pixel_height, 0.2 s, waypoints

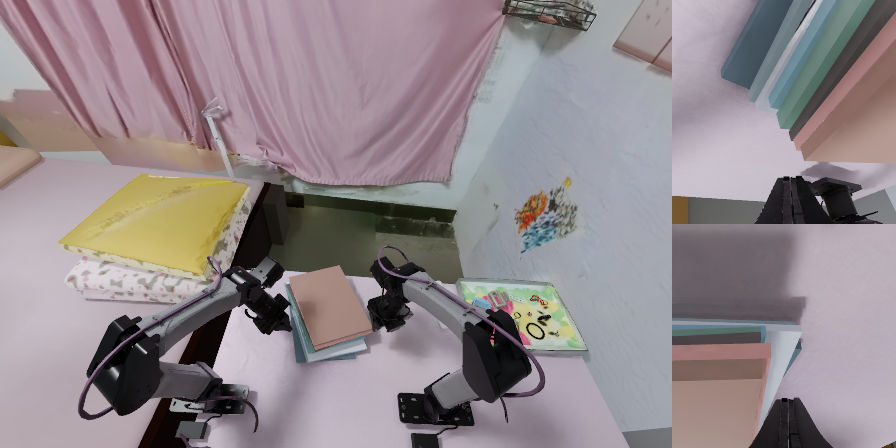R 147 801 300, -23 95 -20, 46 -7 -89, 0. L -114 778 290, 49 85 -17, 65 -22 73, 0. Camera 924, 2 74 67, 100 -3 0

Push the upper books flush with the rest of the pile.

R378324124503514509500 L285333139500494499500
